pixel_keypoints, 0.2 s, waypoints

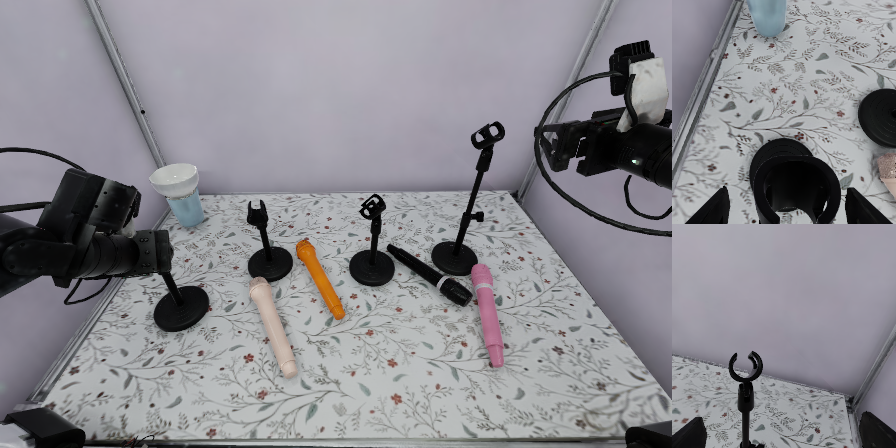R 354 -147 454, -16 -54 83, 97 -24 3, 92. L -338 54 541, -13 10 99, 98 -12 14, 70. Camera 579, -1 -77 -64

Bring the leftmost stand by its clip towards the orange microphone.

R816396500 L274542508344536505289546510
